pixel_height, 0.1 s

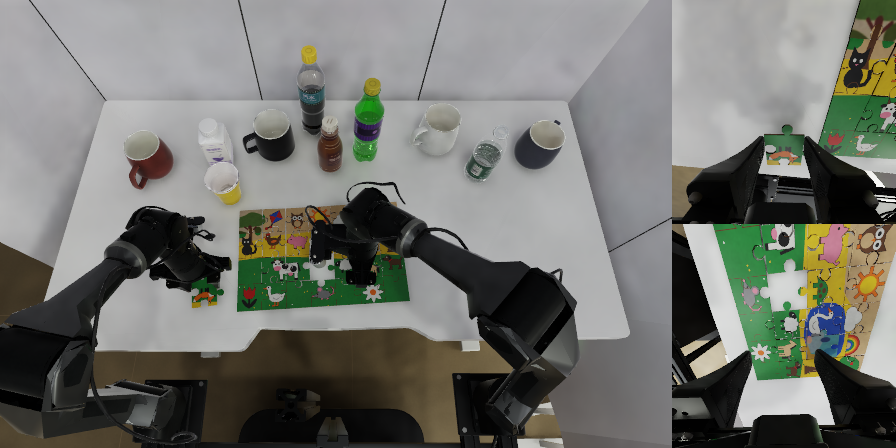R 48 779 256, 1 100 -2, 2 2 100, 80. L -263 805 218, 2 99 -13, 99 -1 14, 49. Camera 850, 0 92 40, 100 0 0

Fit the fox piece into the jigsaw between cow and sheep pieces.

R366261074500504500499 L211283041498527501494
